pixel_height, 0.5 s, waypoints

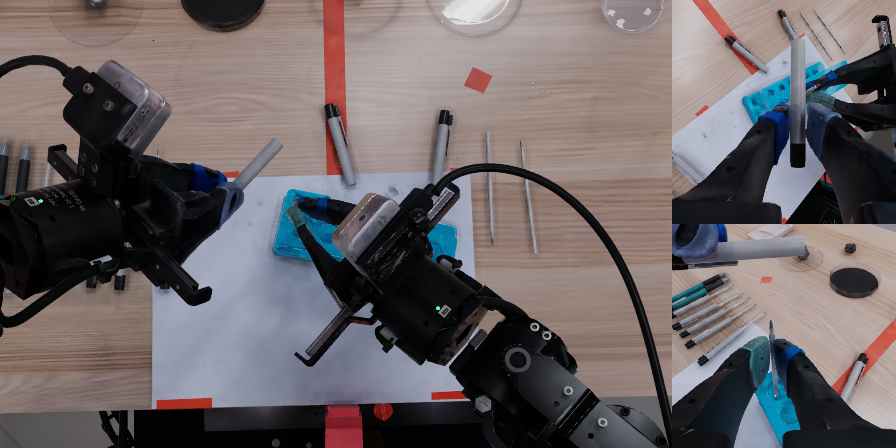R -25 563 86, -73 33 60, 66 9 75, 2. L -73 514 91, 69 65 32, 68 -43 -60, 9. Camera 698, 0 99 13, 100 0 0

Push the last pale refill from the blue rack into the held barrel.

R320175181481507511498 L227191184500500500491
